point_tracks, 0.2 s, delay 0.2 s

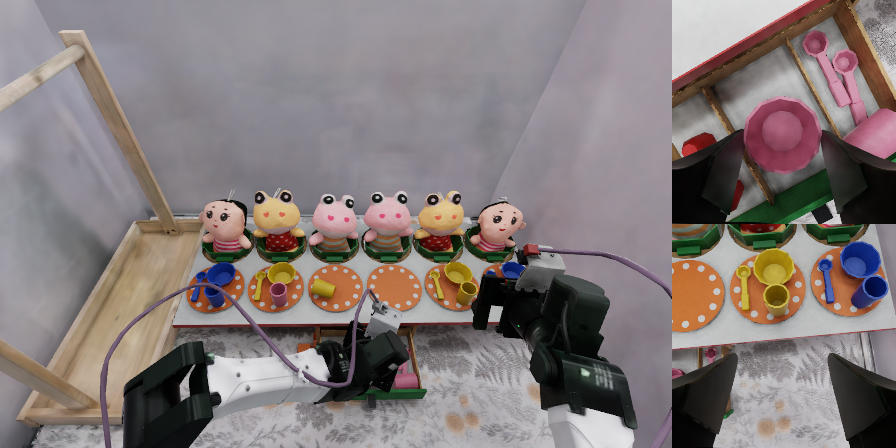R 312 156 634, 6 -26 96, 100 7 -4, 82. L 78 308 749, 31 6 95, 89 34 -31, 70. Camera 810, 3 -70 -71
0: (531.4, 344.3, 0.519)
1: (472.3, 303.7, 0.636)
2: (526.5, 308.0, 0.632)
10: (357.4, 381.2, 0.635)
11: (389.4, 369.8, 0.735)
12: (352.9, 351.2, 0.763)

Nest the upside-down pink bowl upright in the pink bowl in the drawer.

0: (531.4, 344.4, 0.519)
1: (478.5, 304.3, 0.636)
2: (520.2, 307.6, 0.633)
10: (357.4, 381.5, 0.634)
11: (392.2, 371.7, 0.732)
12: (350.7, 350.2, 0.764)
